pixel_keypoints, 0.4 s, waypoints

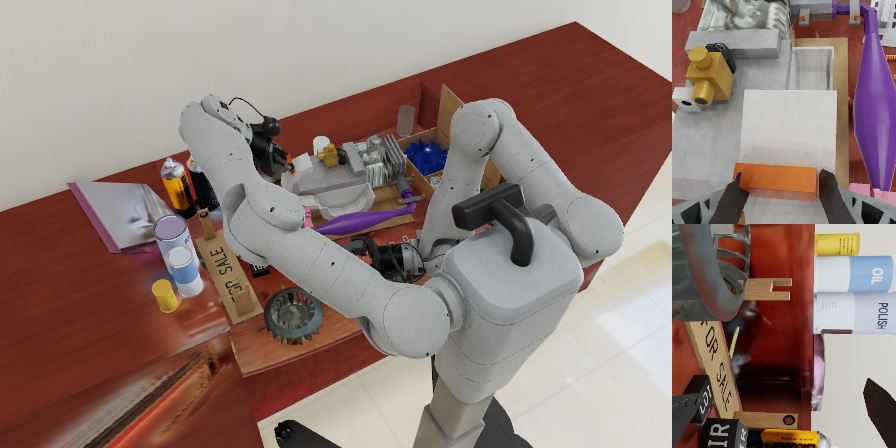R -9 98 1288, -99 11 5, -11 -65 -75, 81. L -114 -147 1308, 56 22 80, 39 78 -48, 37. Camera 1178, 0 -65 -76

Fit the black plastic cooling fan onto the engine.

R547588487499626479495590472 L418383500455419501449396499
